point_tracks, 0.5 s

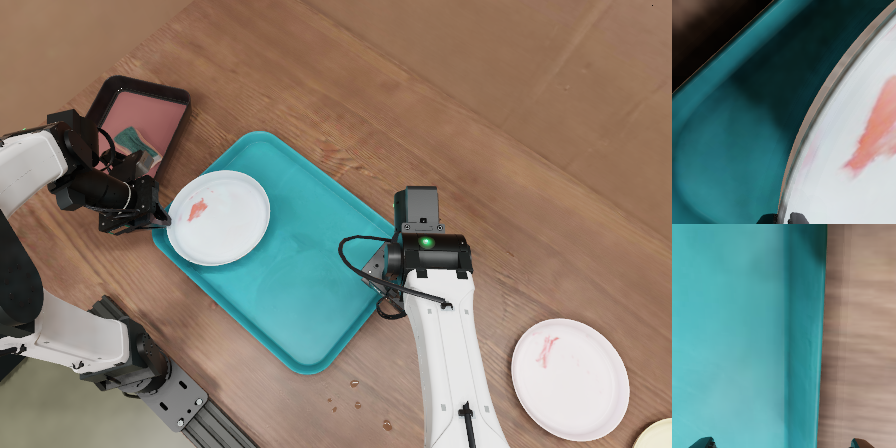R 84 98 702, -11 26 96, 76 65 -8, 38. L -298 -5 759, 38 32 87, 90 -33 -28, 4. Camera 761, 0 -36 -93
0: (408.4, 274.1, 0.587)
1: (374.3, 273.4, 0.705)
2: (401.9, 297.0, 0.700)
10: (106.9, 194.8, 0.655)
11: (170.2, 218.8, 0.756)
12: (159.2, 223.3, 0.763)

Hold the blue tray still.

0: (401.8, 283.1, 0.621)
1: (370.4, 283.6, 0.738)
2: (396.8, 306.2, 0.732)
10: (93.8, 179.5, 0.623)
11: (160.5, 203.8, 0.726)
12: (151.0, 207.6, 0.732)
